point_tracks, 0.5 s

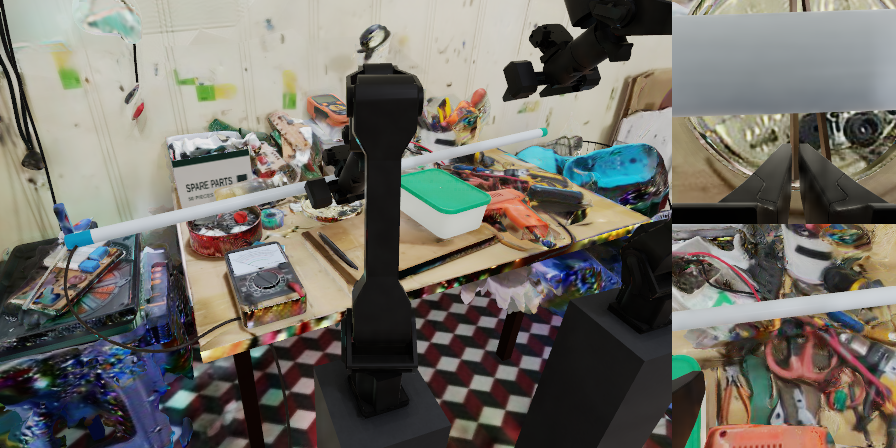R 381 -258 817, -24 18 95, 95 -18 27, 86. L 13 -47 918, -24 44 87, 90 -23 36, 2. Camera 473, 0 -86 -51
0: (573.7, 61.4, 0.702)
1: (504.1, 97.7, 0.802)
2: (547.6, 92.8, 0.831)
10: (356.9, 173.9, 0.814)
11: (346.2, 201.9, 0.922)
12: (337.4, 204.0, 0.914)

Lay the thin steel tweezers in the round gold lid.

0: (573.8, 61.3, 0.702)
1: (504.2, 97.5, 0.802)
2: (547.7, 92.7, 0.831)
10: (353.0, 183.3, 0.836)
11: (342.8, 209.2, 0.944)
12: (335.0, 211.0, 0.937)
